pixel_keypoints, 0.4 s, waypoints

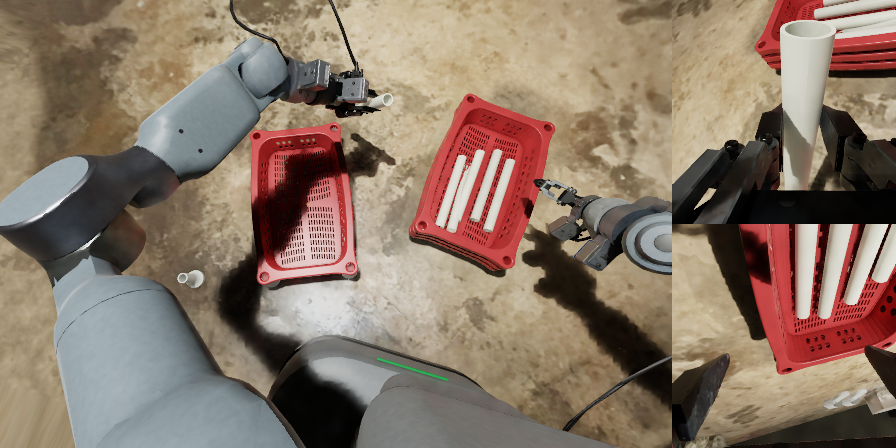R 528 -84 716, 8 -40 91, -90 -43 -11, 100. L 98 -283 689, 78 -7 62, -7 98 20, 25. Camera 903, 0 -22 -97

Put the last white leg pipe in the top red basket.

R747474500734466500693432499 L539319492565352513569340516
